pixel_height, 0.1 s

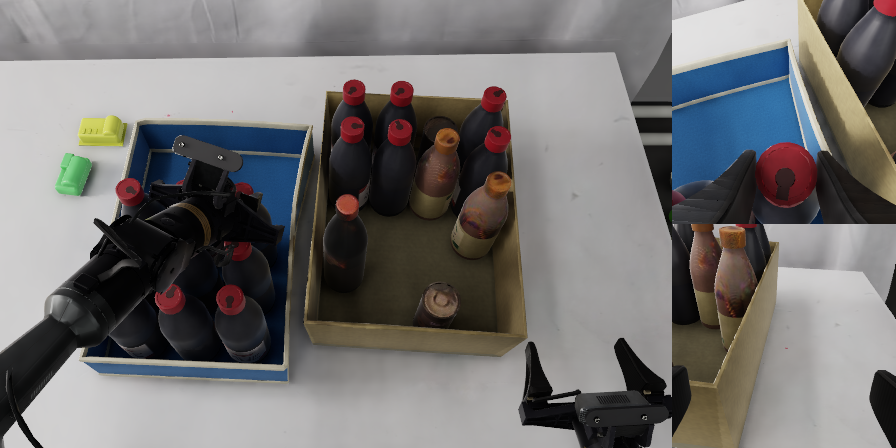R 290 699 190, -4 26 97, 100 -2 5, 100. L -115 669 383, 28 68 68, 92 0 -38, 34. Camera 865, 1 89 46, 100 -1 0

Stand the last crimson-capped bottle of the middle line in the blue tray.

R578354166500500500501 L240193205500500500520
